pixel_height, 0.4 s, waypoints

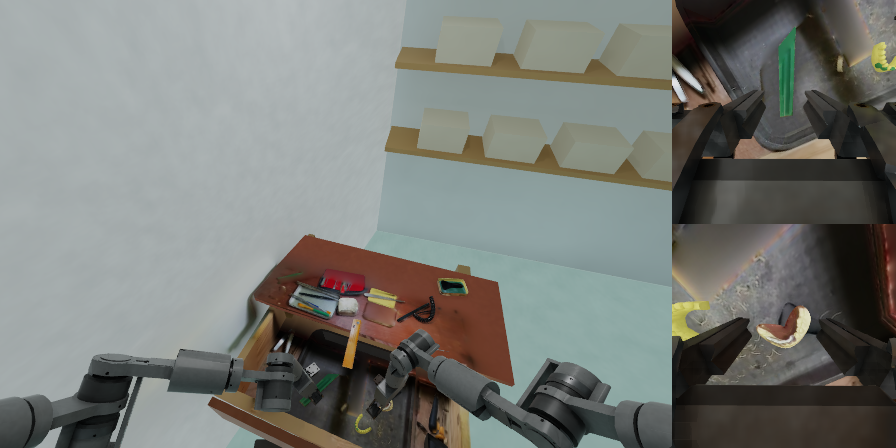R 151 1071 268, 0 100 1, 76 0 65, 73. L -88 993 291, 11 98 14, 66 3 -75, 45. Base. Camera 1084, 0 70 71, 100 1 0

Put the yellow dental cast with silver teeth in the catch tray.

R383400029498499500501 L310387091499501501501 B500500500
